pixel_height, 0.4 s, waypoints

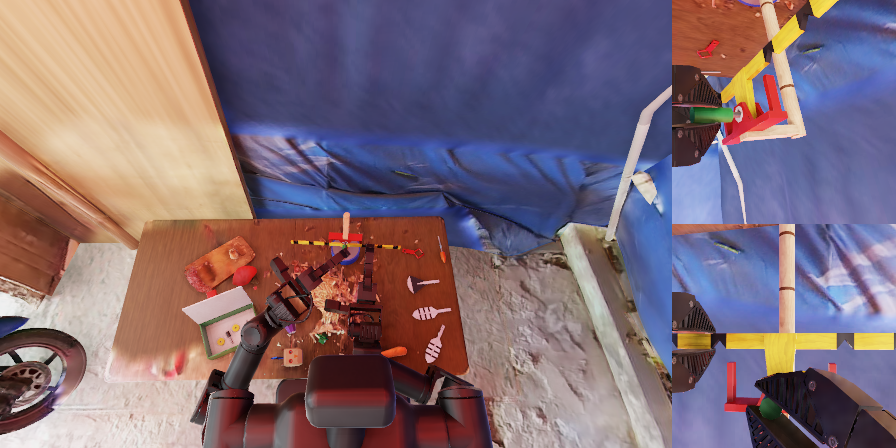R 95 1030 422, 11 0 99, 0 -100 0, 15. L 11 986 387, 71 25 66, 34 -94 -1, 15. Camera 1268, -1 90 44, 100 1 0

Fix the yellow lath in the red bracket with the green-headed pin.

R370249237500499501485 L344251282501500500485
